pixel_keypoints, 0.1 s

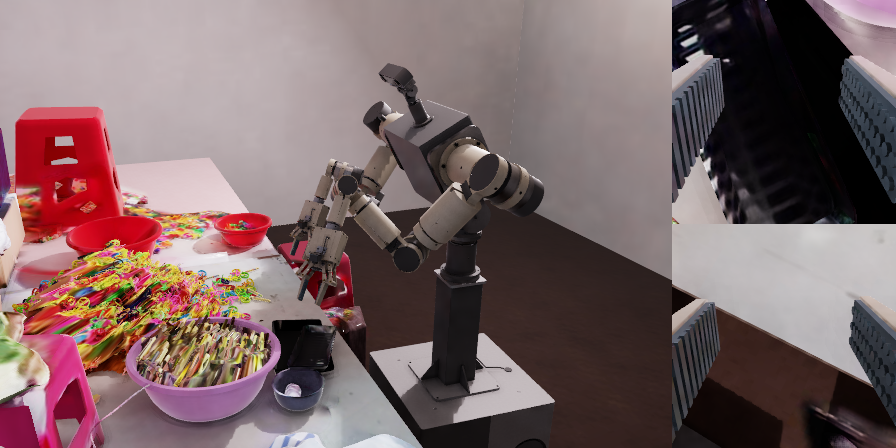R -122 102 2111, -34 94 -7, -74 -23 63, 50. L -66 187 1598, -31 92 -23, -86 -17 47, 45. Base. Camera 898, 0 -94 -34

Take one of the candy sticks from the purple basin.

R476495500470549501457543498 L489544500464607499484615501 B510498500
